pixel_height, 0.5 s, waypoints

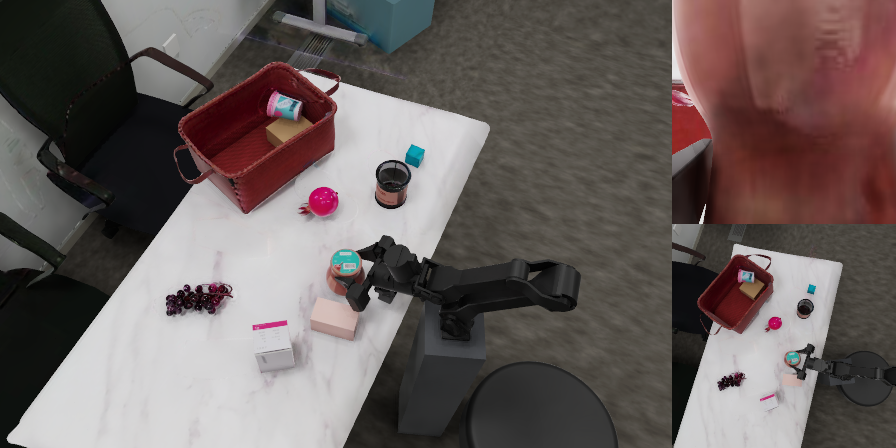R 25 1217 678, -79 41 45, -50 -1 -87, 67. Camera 1298, 0 84 55, 100 0 0

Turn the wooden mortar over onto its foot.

R344258113497501501459
